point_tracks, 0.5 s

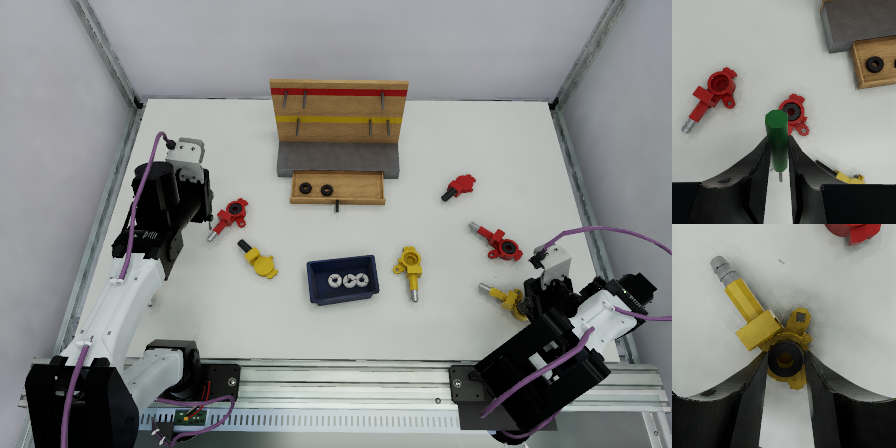R 391 159 937, -31 -19 93, 90 -37 22, 30. L -260 -61 913, 13 -53 84, 99 14 -7, 15. Camera 938, 0 -50 -87
0: (574.2, 325.5, 0.825)
1: (517.8, 307.1, 0.931)
2: (537.4, 297.2, 0.942)
10: (180.3, 225.3, 0.813)
11: (214.0, 194.5, 0.912)
12: (197.2, 192.2, 0.915)

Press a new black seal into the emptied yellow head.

0: (571.6, 327.6, 0.835)
1: (521.9, 306.4, 0.945)
2: (529.8, 302.4, 0.949)
10: (180.4, 225.3, 0.813)
11: (210.5, 194.1, 0.913)
12: (200.8, 192.7, 0.914)
